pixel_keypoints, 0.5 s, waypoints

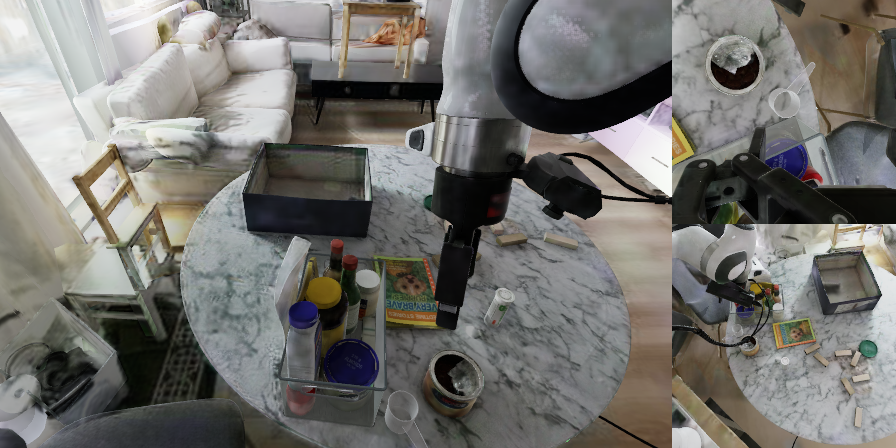R 138 96 424, -1 92 38, -41 35 -84, 89. Camera 597, 5 -78 -63

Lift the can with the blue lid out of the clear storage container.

R548521726547605686546671706
